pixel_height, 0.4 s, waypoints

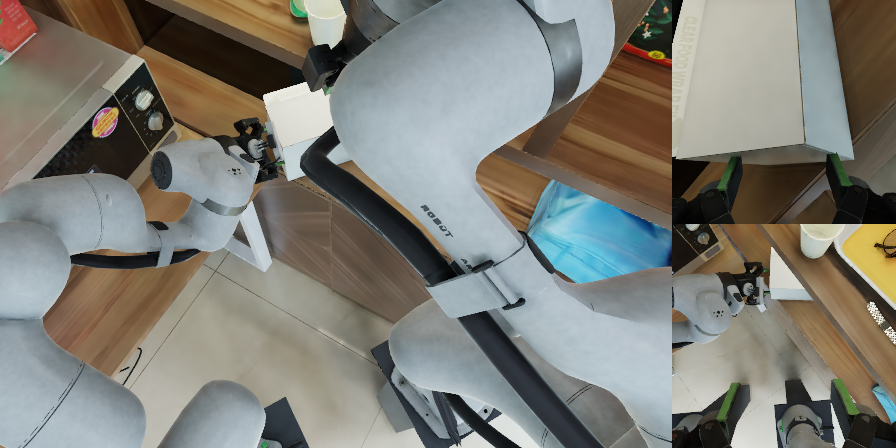R 25 434 406, -17 90 39, 90 -2 43, 74. L -143 941 652, 49 64 59, 31 51 -80, 72. Camera 1037, 0 90 43, 100 0 0

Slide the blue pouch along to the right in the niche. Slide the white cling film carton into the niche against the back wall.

R358073604500500501501 L266146088502501501491
